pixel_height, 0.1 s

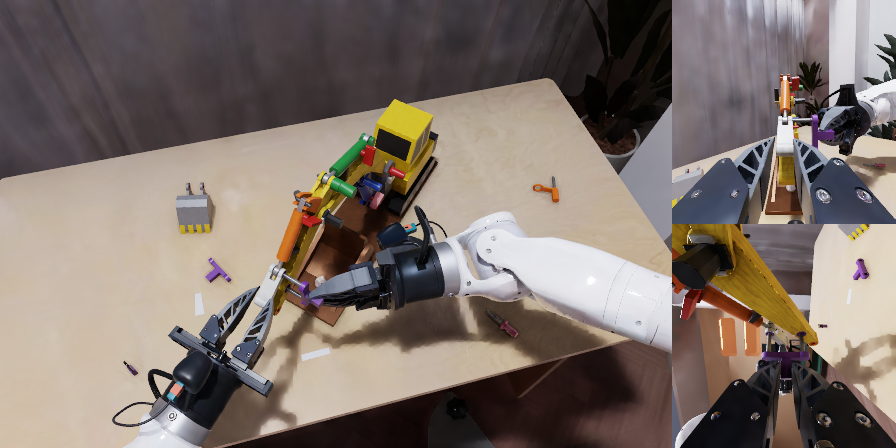R -19 630 283, -98 3 -20, 2 100 2, 12. L -99 633 278, 51 -9 86, 86 3 -50, 20. Camera 819, 0 84 54, 100 0 0

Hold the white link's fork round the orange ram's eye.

R320298188500500500488 L261304186500500500480
